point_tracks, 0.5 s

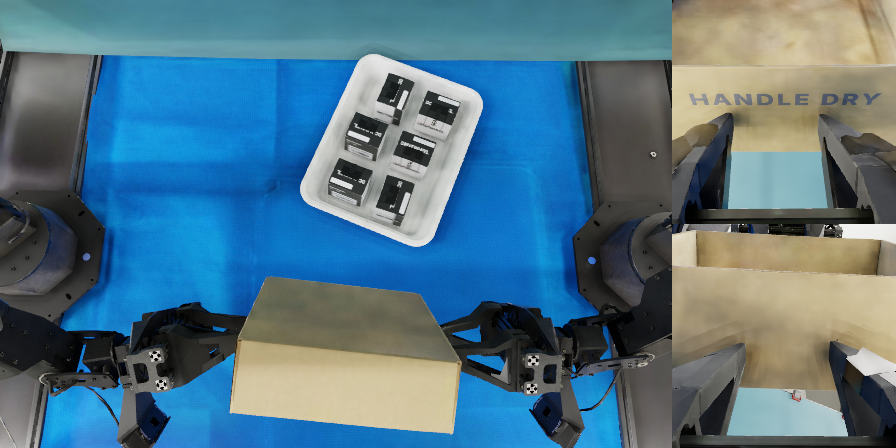R 125 135 574, -100 3 -1, 1 19 -98, 45. L -107 121 568, 99 -15 -1, -1 -15 99, 45. Camera 800, 1 -28 -96
0: (552.0, 339.8, 0.575)
1: (440.0, 331.8, 0.606)
2: (453.0, 356.2, 0.542)
10: (134.7, 347.7, 0.569)
11: (245.2, 322.1, 0.600)
12: (235.0, 343.2, 0.536)

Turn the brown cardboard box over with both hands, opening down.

0: (537.8, 337.4, 0.589)
1: (429.5, 326.6, 0.623)
2: (438.5, 370.8, 0.574)
10: (143.1, 348.7, 0.591)
11: (249.6, 327.5, 0.624)
12: (244.6, 371.5, 0.574)
